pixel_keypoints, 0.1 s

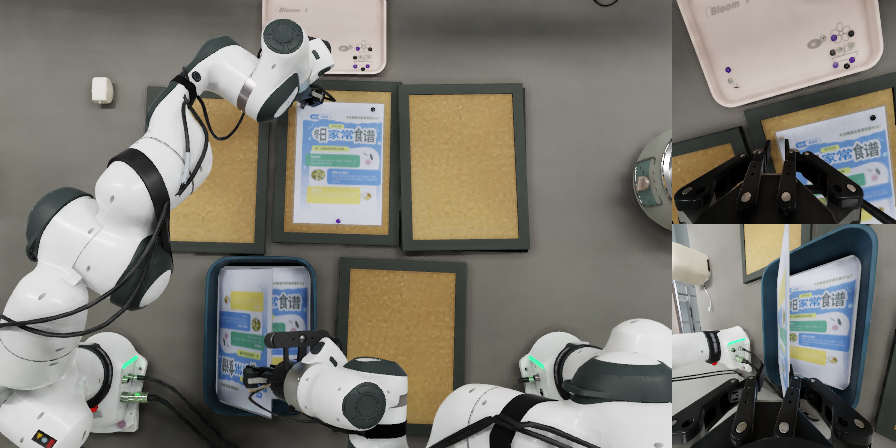R -157 298 1075, -58 7 81, 82 6 58, 41. L -91 -288 1250, 0 9 100, 97 26 -2, 26. Camera 1267, 0 -9 -100

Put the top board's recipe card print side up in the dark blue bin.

R469727528427715528451712524 L458292500
